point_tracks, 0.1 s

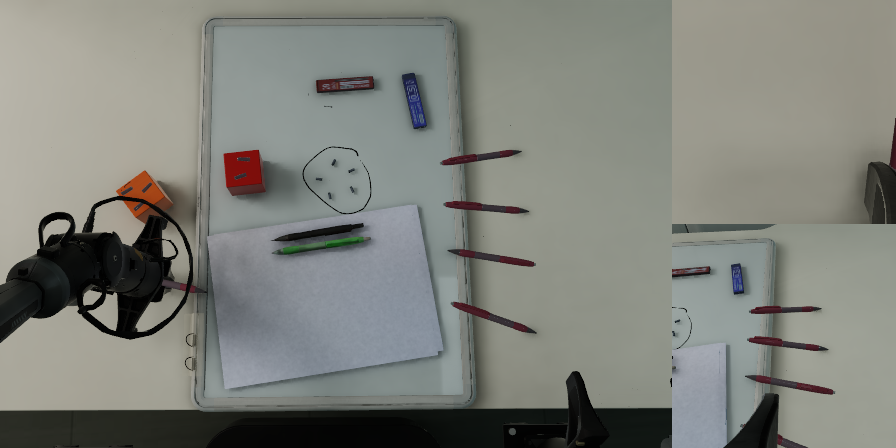R 285 158 577, -4 -73 68, 100 0 7, 100. L -245 82 843, 11 22 97, 21 -96 19, 9. Camera 865, 1 -20 -98
0: (684.4, 519.8, 0.496)
1: (569.9, 387.9, 0.573)
2: (689.5, 386.2, 0.581)
10: (124.1, 270.4, 0.727)
11: (165.2, 272.4, 0.846)
12: (159.7, 292.2, 0.841)

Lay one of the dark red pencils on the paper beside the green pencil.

10: (116.4, 270.7, 0.703)
11: (159.0, 277.3, 0.821)
12: (154.7, 291.5, 0.817)
